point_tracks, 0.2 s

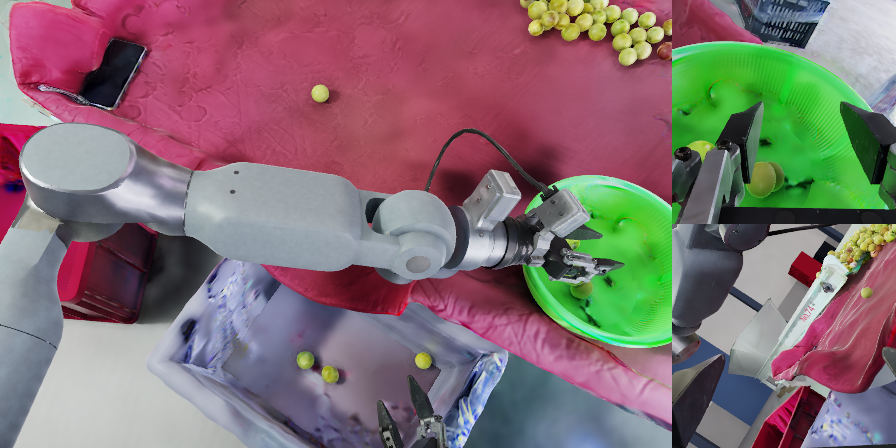R 79 217 683, -36 -92 15, 49 -5 87, 101. L 361 35 686, 93 8 35, 19 71 -68, 51. Camera 1166, -1 -34 -94
0: (429.8, 477.5, 0.665)
1: (375.7, 403.4, 0.630)
2: (411.8, 373.8, 0.736)
10: (535.0, 244.3, 0.644)
11: (621.6, 270.7, 0.662)
12: (592.4, 231.1, 0.710)

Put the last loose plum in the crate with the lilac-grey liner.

0: (429.8, 477.6, 0.665)
1: (375.6, 403.4, 0.630)
2: (411.7, 373.9, 0.736)
10: (534.8, 239.4, 0.603)
11: (628.4, 269.5, 0.620)
12: (594.1, 224.2, 0.672)
